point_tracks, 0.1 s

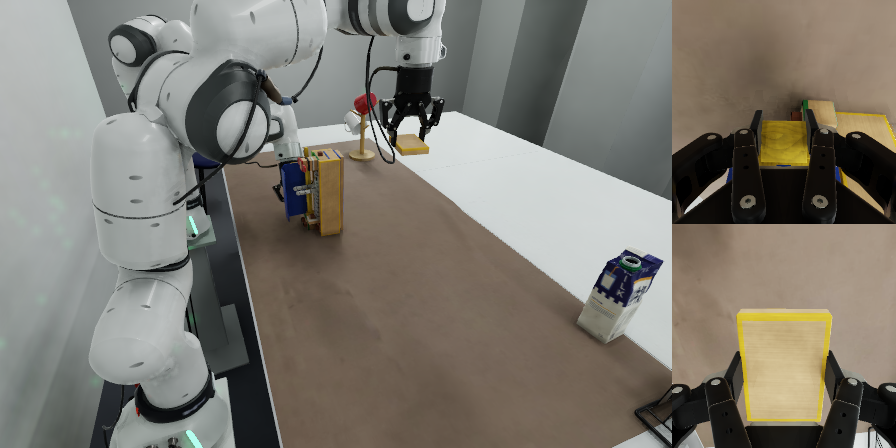R 164 -188 828, 0 85 53, 98 -9 15, 64. L -132 -49 1223, 15 98 12, 93 -18 32, 39. Camera 647, 0 -85 -53
0: (413.5, 87.5, 0.765)
1: (390.0, 143.4, 0.822)
2: (424.8, 141.3, 0.835)
10: (291.4, 174.1, 1.209)
11: (305.4, 208.0, 1.232)
12: (288.6, 210.9, 1.213)

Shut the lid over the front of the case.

0: (413.5, 87.6, 0.765)
1: (398.4, 142.9, 0.825)
2: (416.5, 141.8, 0.832)
10: (291.5, 173.3, 1.206)
11: (299.9, 208.2, 1.224)
12: (294.1, 209.2, 1.218)
